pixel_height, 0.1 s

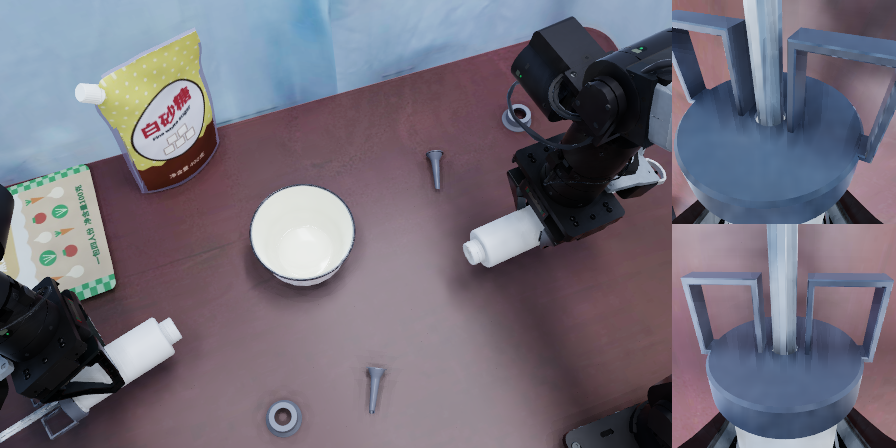R 221 617 286, -5 100 -2, 41 0 -91, 43. L -231 618 128, 41 89 -18, -55 40 73, 43. Camera 710, 0 91 42, 100 0 0

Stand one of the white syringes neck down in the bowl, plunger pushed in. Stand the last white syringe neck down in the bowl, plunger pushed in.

R543224100499500500489 L099373101498500499489
